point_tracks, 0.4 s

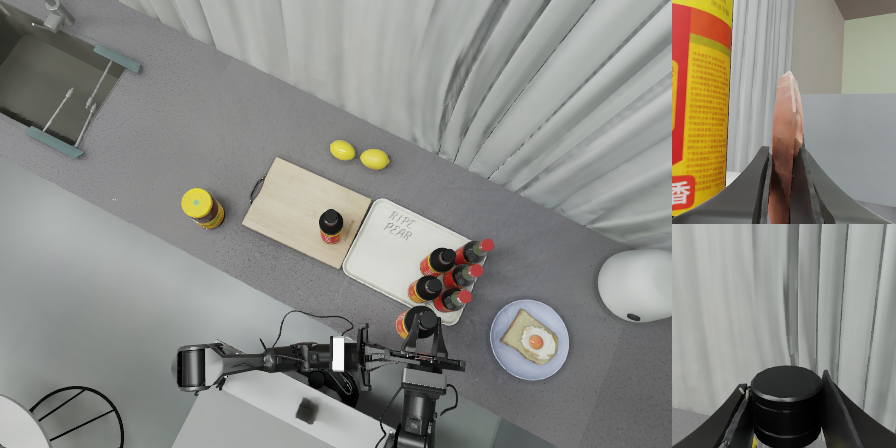R 169 181 889, 15 -97 20, 99 15 -3, 30. L 129 291 1053, 91 -12 -39, 3 97 -22, 10. Camera 1418, 0 -21 -98
0: (419.8, 389.0, 0.865)
1: (413.9, 319.6, 0.889)
2: (441.0, 323.9, 0.888)
10: (344.4, 357.4, 1.101)
11: (395.1, 363.9, 1.050)
12: (394.3, 349.8, 1.057)

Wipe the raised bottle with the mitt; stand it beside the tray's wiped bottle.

0: (415.2, 399.5, 0.843)
1: (402.9, 330.2, 0.861)
2: (414.0, 329.3, 0.862)
10: (323.7, 336.7, 1.126)
11: (372.2, 349.4, 1.080)
12: (373.4, 340.4, 1.085)
